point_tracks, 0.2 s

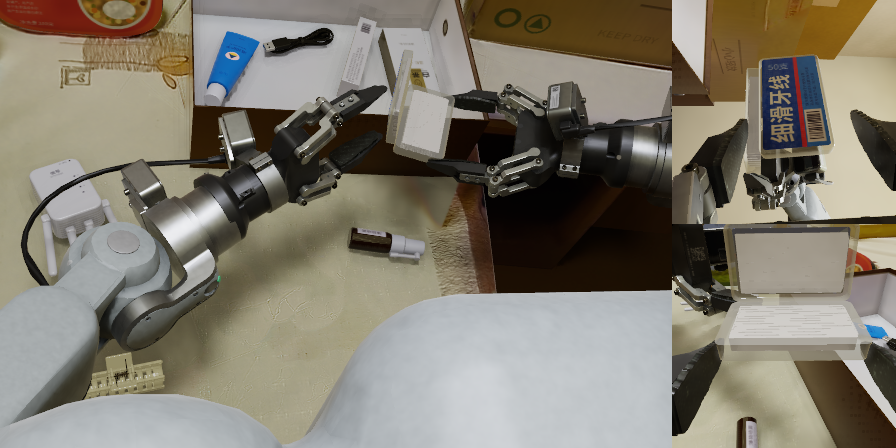R 106 -96 861, -97 -14 18, 22 -82 53, 86. L 40 -106 813, 80 -51 33, 1 -53 -85, 65. Camera 829, 20 -51 -84
0: (556.0, 145.8, 0.840)
1: (430.0, 171.2, 0.833)
2: (445.6, 94.1, 0.890)
10: (276.6, 175.3, 0.774)
11: (379.4, 86.5, 0.777)
12: (374.6, 142.4, 0.849)

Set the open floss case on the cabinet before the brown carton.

0: (557.5, 143.9, 0.840)
1: (432.3, 164.1, 0.837)
2: (446.7, 95.9, 0.887)
10: (246.8, 194.2, 0.762)
11: (351.8, 104.3, 0.766)
12: (348.8, 160.4, 0.839)
